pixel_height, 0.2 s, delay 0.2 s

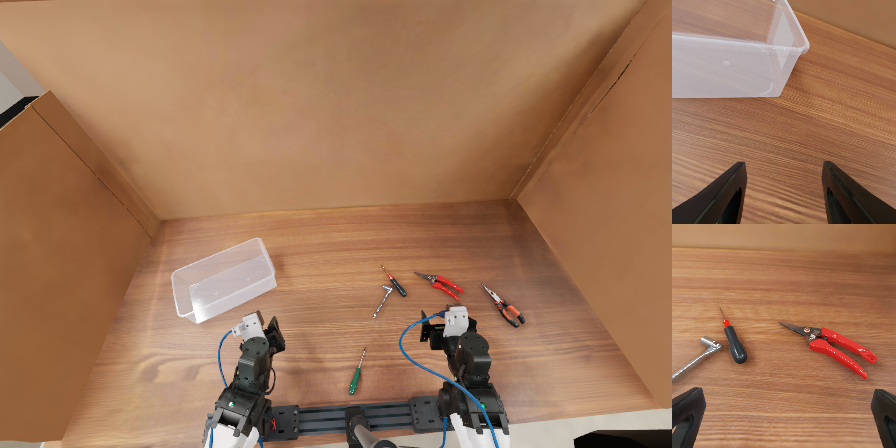R 271 768 279, -1 39 92, 100 -4 3, 94. L -222 780 264, -11 45 89, 93 -25 25, 45. Camera 900, -2 78 62, 100 3 0

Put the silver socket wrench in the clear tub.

L285313137482500515488
